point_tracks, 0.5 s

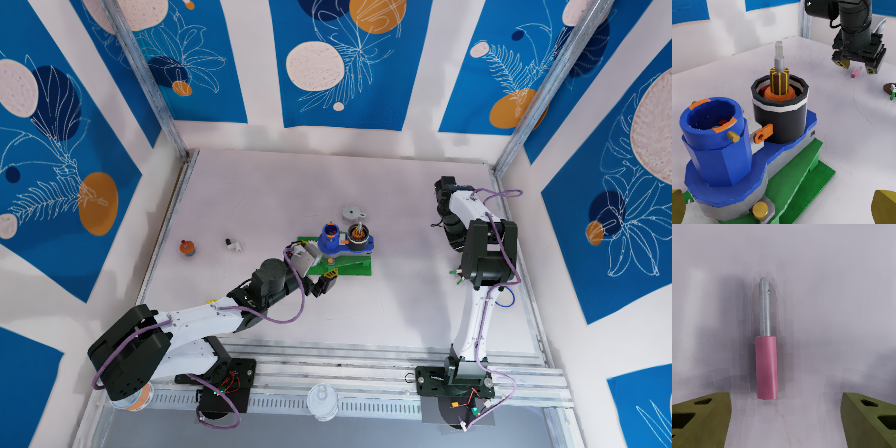R 402 45 1120, 48 48 73, 9 80 -59, 52. L -39 94 919, 70 -41 58, 68 62 -38, 88. Camera 991, 3 -55 -84
0: (452.7, 219.5, 1.032)
1: (458.0, 228.8, 1.141)
2: (464.8, 247.4, 1.099)
10: (285.5, 282.8, 0.849)
11: (335.3, 273.6, 0.899)
12: (307.9, 246.3, 0.940)

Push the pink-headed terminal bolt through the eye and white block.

0: (452.8, 221.3, 1.051)
1: (456.9, 229.9, 1.162)
2: (464.1, 248.0, 1.121)
10: (285.5, 282.8, 0.849)
11: (335.4, 273.6, 0.899)
12: (307.8, 246.3, 0.940)
